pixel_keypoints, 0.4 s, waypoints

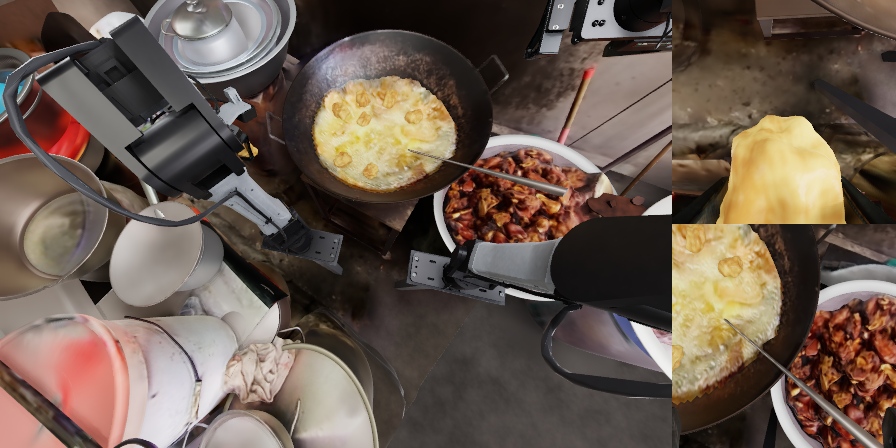R 330 -247 304, 17 -22 96, 98 8 -15, 98. L -246 -189 575, 26 21 94, 81 49 -33, 50. Camera 798, -12 -29 -95

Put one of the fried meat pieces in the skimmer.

R852132500685240501786235499 L301421422363448455342443437
